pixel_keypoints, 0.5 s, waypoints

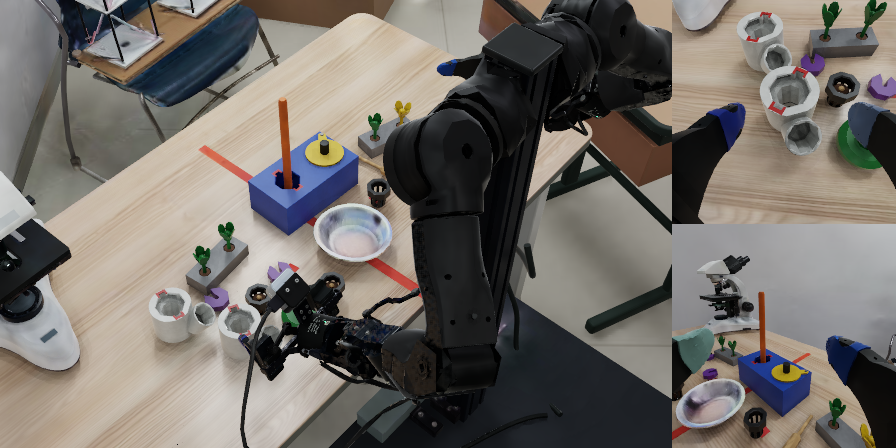R 174 -220 1399, -97 -14 -19, -2 -74 67, 90. L -105 138 1251, -72 -10 68, 60 -58 55, 82. Camera 1126, 0 -67 -74

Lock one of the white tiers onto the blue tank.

R676316500611332499604264501 L479673509444616509397688507
